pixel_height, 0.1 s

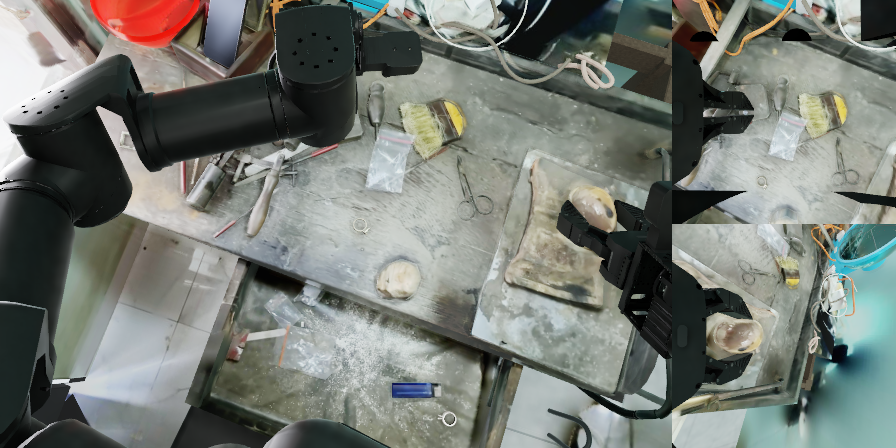R 382 782 206, 0 76 65, 100 0 1, 68. L -2 798 345, 0 100 0, 8 0 -100, 9. Camera 828, 0 97 23, 100 0 0

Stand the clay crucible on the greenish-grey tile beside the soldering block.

R593209051500500500489 L335124040500499498491
